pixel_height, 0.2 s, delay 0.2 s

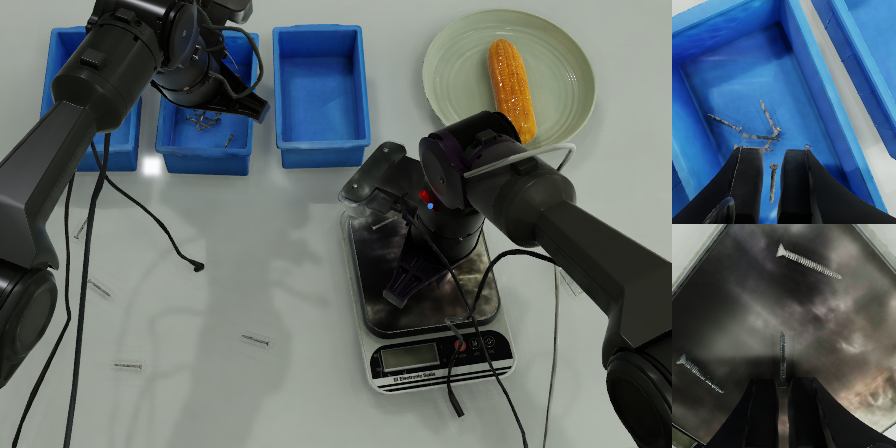R 128 807 329, 0 100 -2, 60 1 80, 4. L -99 781 501, 12 95 30, 89 4 -45, 8. Camera 856, 4 91 42, 100 -4 0

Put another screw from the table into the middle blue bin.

R434253071501500500496 L200093112504518505512
